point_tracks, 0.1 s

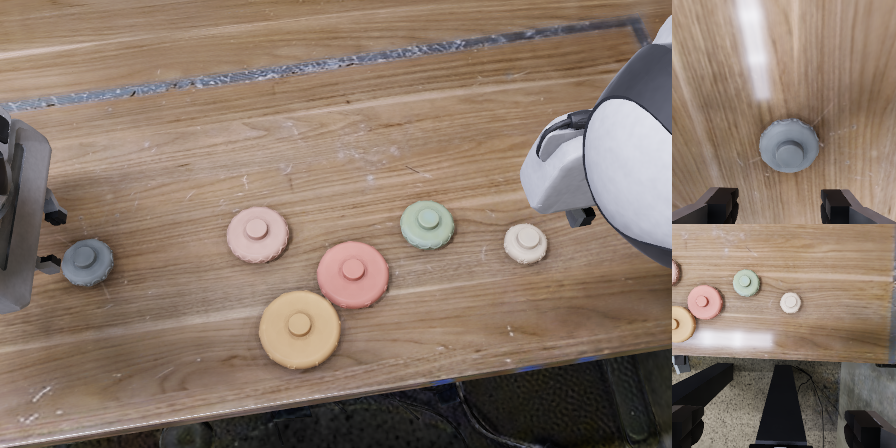R 234 -17 560, 1 50 86, 98 -16 8, 78. L -313 17 798, 35 41 84, -6 -89 46, 46. Camera 797, 0 -48 -88
0: (703.7, 102.1, 0.457)
1: (577.1, 212.6, 0.556)
2: (697.3, 192.9, 0.564)
10: (-31.8, 190.2, 0.697)
11: (56.0, 213.1, 0.813)
12: (48.8, 266.6, 0.783)

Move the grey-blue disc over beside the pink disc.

10: (-28.2, 191.9, 0.714)
11: (56.5, 212.3, 0.831)
12: (55.9, 263.5, 0.800)
